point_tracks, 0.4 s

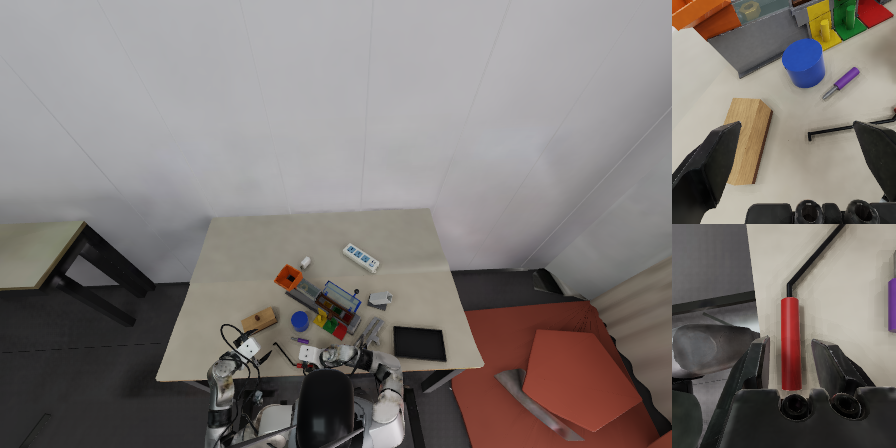R -100 514 973, -61 51 61, 11 -71 70, 30. L -252 406 925, 48 -16 86, 62 75 -21, 82. Camera 1093, -3 -65 -76
0: (328.0, 359.2, 0.900)
1: (307.1, 373.4, 0.956)
2: (309.6, 358.5, 0.991)
10: (234.6, 362.7, 0.822)
11: (271.3, 354.5, 0.915)
12: (254.6, 329.5, 0.936)

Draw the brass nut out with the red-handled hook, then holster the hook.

0: (327.4, 358.8, 0.898)
1: (306.3, 372.7, 0.954)
2: (308.7, 358.2, 0.988)
10: (234.6, 362.7, 0.822)
11: (271.2, 354.5, 0.915)
12: (254.6, 329.4, 0.936)
